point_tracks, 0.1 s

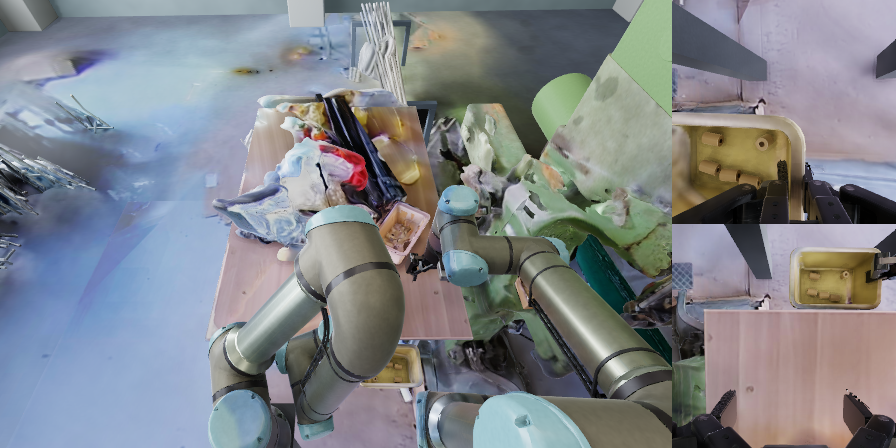R 256 146 950, 2 62 78, -100 1 1, 87. L 75 430 1043, 25 60 76, -97 16 20, 12. Camera 1039, -1 -62 -78
0: (440.3, 253.2, 0.856)
1: (450.5, 277.9, 0.949)
2: (410.9, 278.2, 0.951)
10: (352.4, 356.0, 0.952)
11: (355.8, 369.2, 1.046)
12: (366.5, 368.4, 1.040)

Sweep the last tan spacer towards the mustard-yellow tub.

0: (440.3, 253.2, 0.856)
1: (450.6, 277.9, 0.949)
2: (410.8, 278.2, 0.951)
10: (352.0, 360.5, 0.945)
11: (357.5, 373.3, 1.038)
12: (364.2, 372.8, 1.034)
